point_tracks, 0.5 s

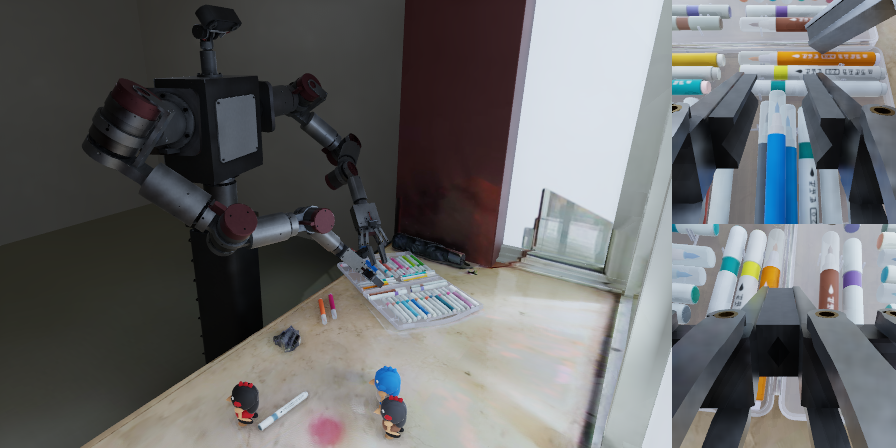R 131 181 1407, 63 56 54, 45 30 -84, 0. L 139 118 1478, 25 89 -37, -94 13 -32, 27. Camera 687, 0 -94 -34
0: (354.7, 262.3, 1.342)
1: (376.2, 280.9, 1.415)
2: (379.6, 283.5, 1.399)
10: (368.4, 227.3, 1.522)
11: (372.1, 261.2, 1.470)
12: (385.0, 259.1, 1.485)

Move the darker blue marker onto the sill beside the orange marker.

0: (354.5, 262.7, 1.343)
1: (375.8, 282.0, 1.415)
2: (379.2, 284.6, 1.398)
10: (369.0, 228.5, 1.526)
11: (372.5, 262.5, 1.474)
12: (385.8, 260.2, 1.490)
